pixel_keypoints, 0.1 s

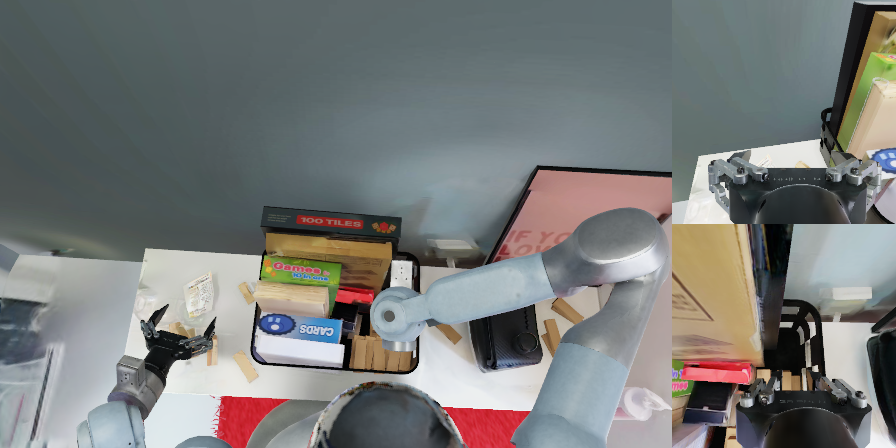R 146 164 1170, 13 5 99, 99 4 -13, 33. L -297 178 1075, 22 -53 82, 97 23 -10, 104. Camera 1284, 0 -37 -93

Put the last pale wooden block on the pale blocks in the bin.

R584617457564609461595610462
